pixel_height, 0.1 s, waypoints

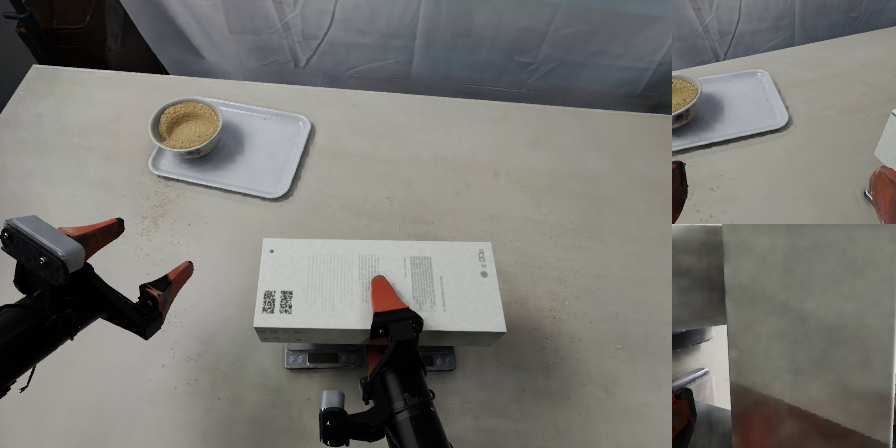R 50 528 172, -20 28 94, 0 -96 29, 100. L -216 458 232, 48 38 79, 85 2 -53, 94. Camera 642, 0 86 50, 100 0 0

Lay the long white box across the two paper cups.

R383348129507500500501 L147249184500500498501
